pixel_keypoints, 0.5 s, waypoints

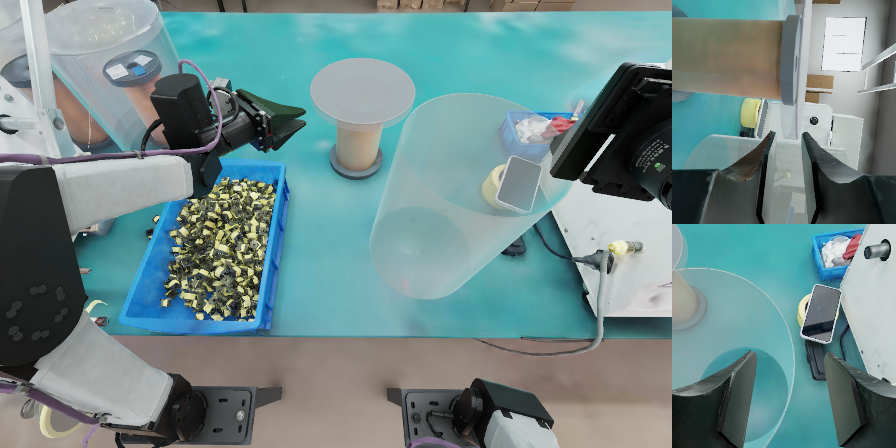R 286 -89 307, 23 -63 74, 97 20 -13, 56. L -73 -201 515, 69 -55 47, 12 -55 -83, 21. Camera 558, -1 -49 -87

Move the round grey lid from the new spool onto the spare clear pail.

R825474482727361466798378467 L413378509467323494468347487
